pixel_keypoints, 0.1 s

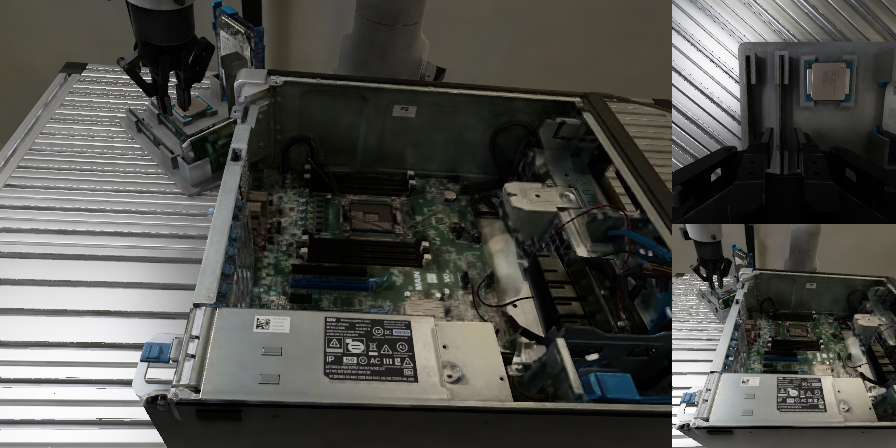R -237 -181 679, -16 63 76, 74 -43 51, 20. Camera 465, 8 -68 -72

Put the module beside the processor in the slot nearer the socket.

R332226516330345515354332515
